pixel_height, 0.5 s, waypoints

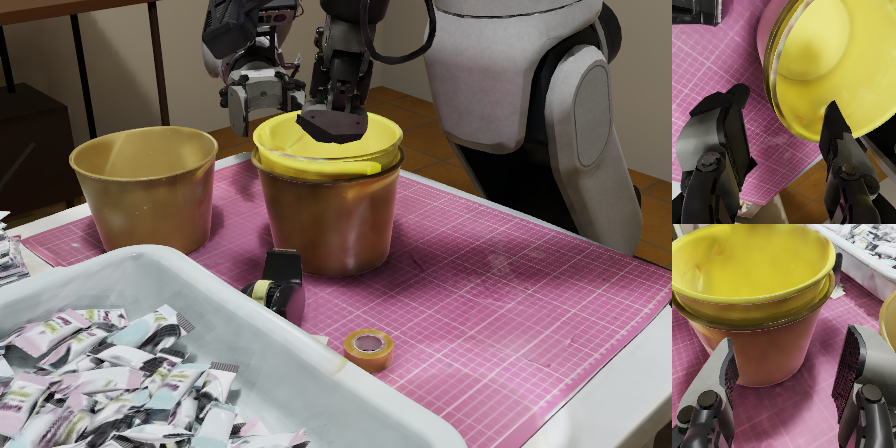R -77 287 858, 27 7 -96, -96 -1 -27, 63. L -8 228 680, -18 94 30, -2 -31 95, 42. Camera 416, 0 45 89, 100 1 0

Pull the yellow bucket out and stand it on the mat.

R275116127500500500501 L330114188500500500499
